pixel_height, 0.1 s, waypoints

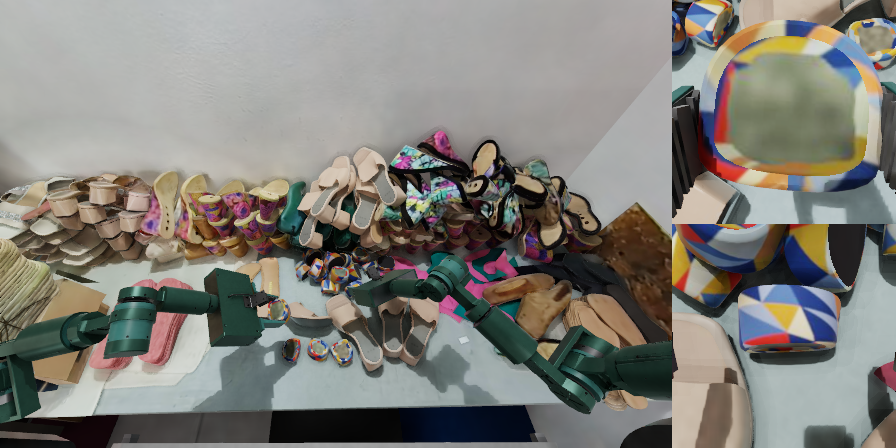R 82 753 387, -39 81 45, 86 15 48, 80. L -148 647 264, 58 78 23, 36 1 -93, 58. Base. Camera 836, 0 77 64, 100 0 0

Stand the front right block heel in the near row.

R363284085502500501494 L275311189500500500495 B500500500
